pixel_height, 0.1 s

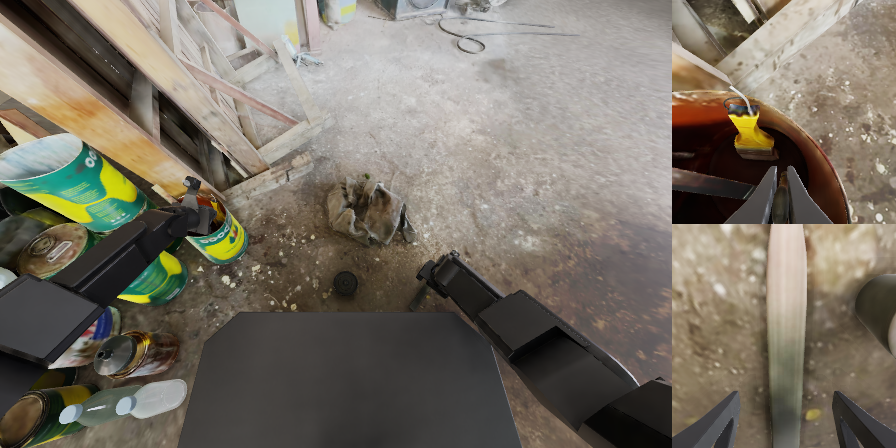R 315 760 207, 1 100 1, 75 -1 -66, 59. L -360 559 360, 11 75 65, 97 5 -22, 7. Base. Camera 785, 0 86 50, 100 0 0

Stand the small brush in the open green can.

R430285021501499500502 L212214226500500500493 B500500500
